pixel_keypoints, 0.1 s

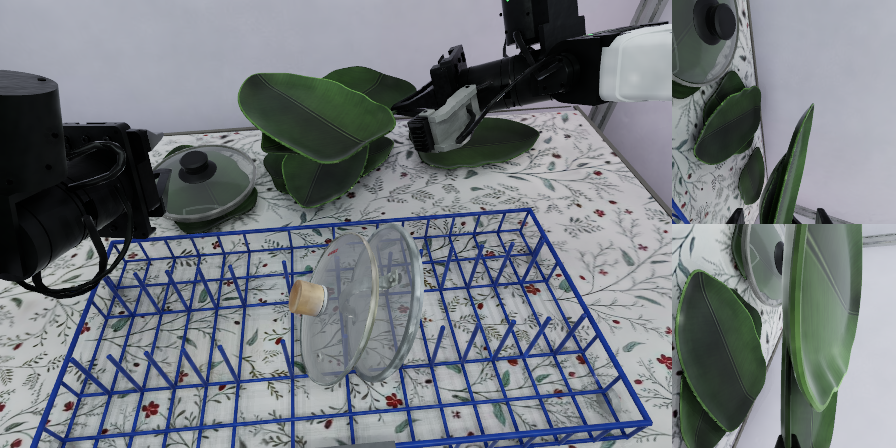R 87 -157 561, -83 5 55, -37 -79 -49, 2. L -188 -71 434, 15 -44 88, -4 -90 -44, 37. Camera 486, -3 -68 -73

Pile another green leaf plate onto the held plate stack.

R656296500567336498563317502 L216511562281420571293487552
